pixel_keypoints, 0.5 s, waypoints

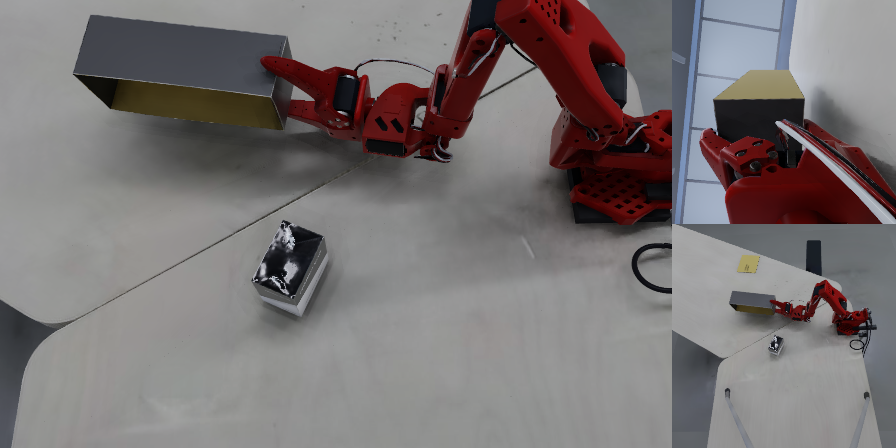R -60 -117 558, -98 -15 15, 11 25 96, 73. Camera 527, -5 -38 -92

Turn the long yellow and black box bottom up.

R564333500420339526447272472
